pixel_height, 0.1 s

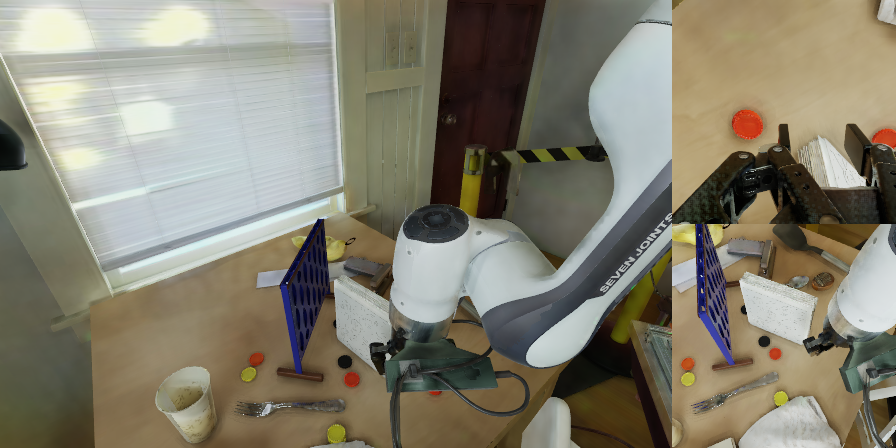R 94 515 381, -2 99 16, -100 -2 -2, 46. Camera 601, -3 47 88, 100 7 0

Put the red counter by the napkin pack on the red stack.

R382374084503518498501
